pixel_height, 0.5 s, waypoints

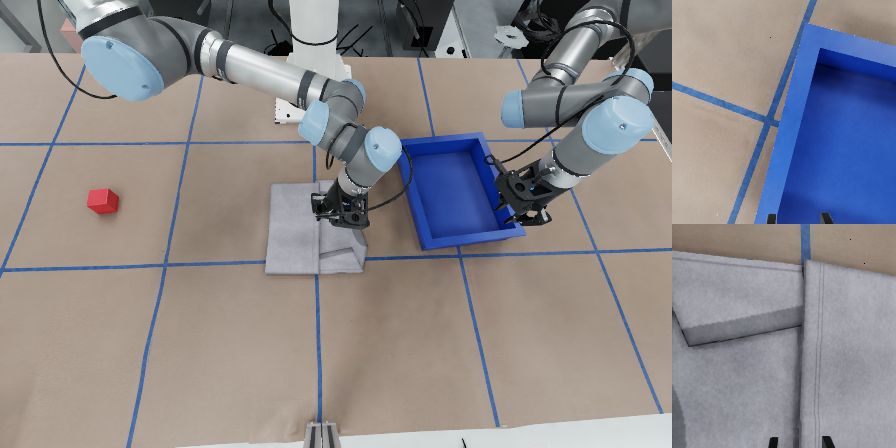R 8 755 364, -34 94 -2, -94 -35 -4, 34. L 437 641 327, 0 100 0, -39 0 92, 34. Camera 803, 4 91 41, 100 -5 0

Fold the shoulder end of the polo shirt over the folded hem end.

R286208095501500483501 L505213162500500500501
